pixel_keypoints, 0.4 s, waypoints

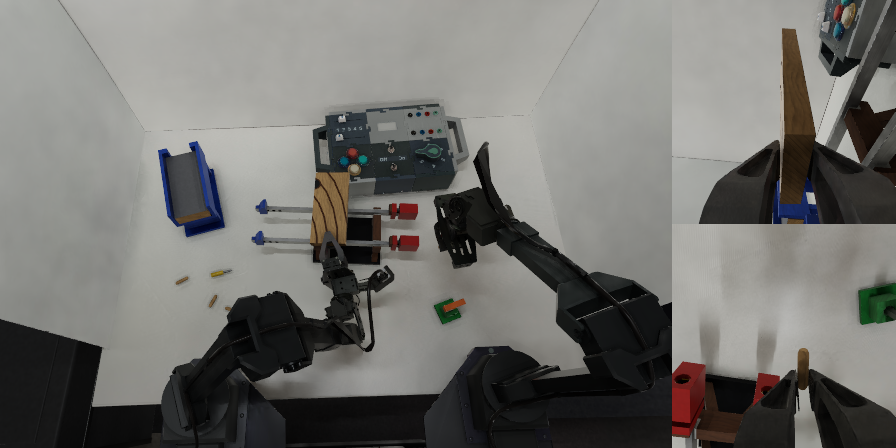R 230 46 918, -1 40 92, 17 90 -39, 6. L -16 32 908, -20 -89 40, 11 39 92, 16. Camera 1017, -1 -39 -92

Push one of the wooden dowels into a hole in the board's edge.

R585470459574501463575513465 L545613510530535499531532515
